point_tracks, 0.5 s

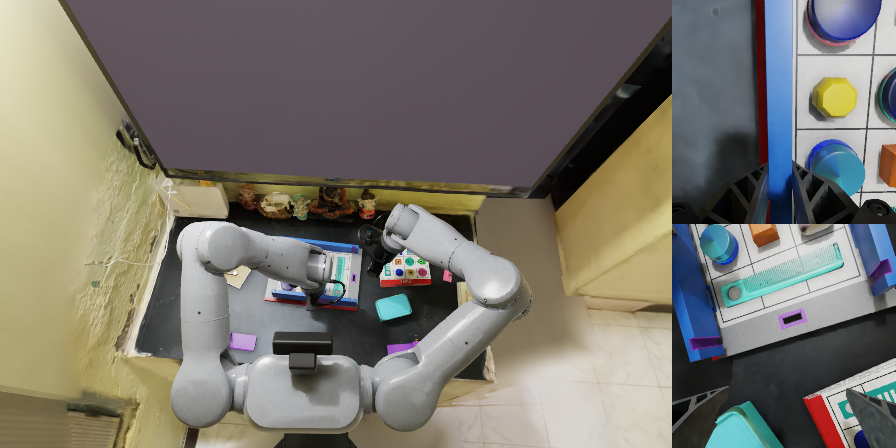R 118 133 1242, -27 53 80, 40 -70 59, 69. L -63 231 1266, -2 48 88, 11 -87 47, 12. Camera 1285, 2 -48 -88
0: (388.1, 248.1, 1.145)
1: (368.6, 277.6, 1.215)
2: (378.6, 256.0, 1.268)
10: (315.3, 283.7, 1.160)
11: (316.9, 291.9, 1.273)
12: (315.5, 301.5, 1.258)

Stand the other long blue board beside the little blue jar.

0: (388.1, 248.0, 1.145)
1: (368.6, 277.8, 1.215)
2: (378.6, 255.8, 1.269)
10: (315.4, 284.0, 1.166)
11: (316.9, 292.9, 1.278)
12: (315.7, 301.5, 1.264)
